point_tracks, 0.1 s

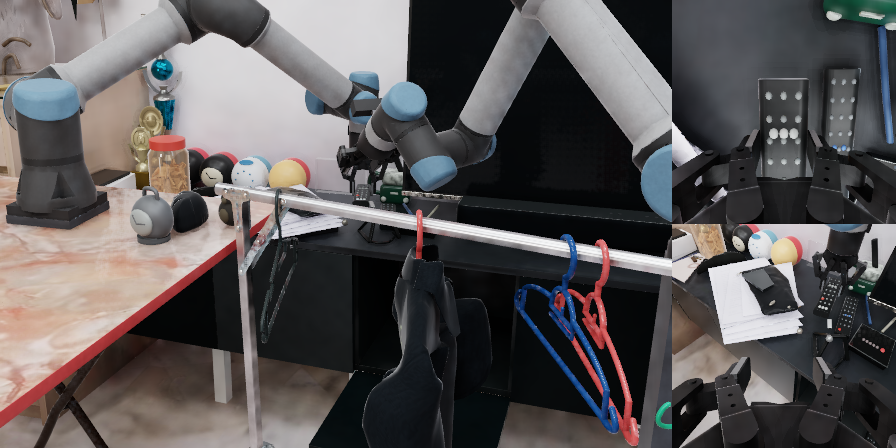R 52 -123 1680, -26 35 90, 94 -11 31, 57. L 71 -93 2077, 0 95 32, 100 3 -9, 39. Camera 1213, 0 -95 -32
0: (377.6, 141.6, 1.572)
1: (343.3, 167.9, 1.668)
2: (377.0, 164.9, 1.692)
10: (363.5, 144.0, 2.039)
11: (374.2, 189.0, 2.075)
12: (351.6, 188.4, 2.080)

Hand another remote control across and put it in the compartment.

0: (377.7, 141.7, 1.572)
1: (343.3, 168.0, 1.668)
2: (377.1, 164.9, 1.692)
10: (363.3, 122.4, 2.015)
11: (366.4, 168.2, 2.051)
12: (358.6, 168.0, 2.053)
